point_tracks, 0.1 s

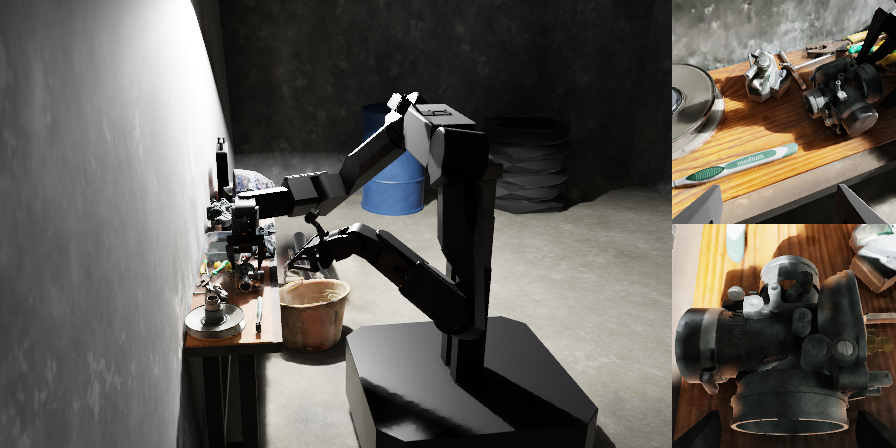R -244 124 1881, 7 91 -42, -100 3 -9, 62. L -98 89 1704, -88 33 36, 25 -33 91, 54. Base. Camera 796, 0 -94 -34
0: (245.6, 229.4, 1.931)
1: (261.3, 269.0, 1.884)
2: (230.9, 270.1, 1.877)
10: (339.1, 244.9, 1.661)
11: (300.8, 254.8, 1.737)
12: (291.7, 266.0, 1.670)
base: (0.000, 0.000, 0.000)

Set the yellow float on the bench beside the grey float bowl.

0: (245.7, 228.4, 1.930)
1: (261.9, 267.6, 1.883)
2: (231.3, 269.0, 1.875)
10: (339.0, 245.0, 1.661)
11: (300.7, 254.9, 1.737)
12: (291.7, 266.1, 1.670)
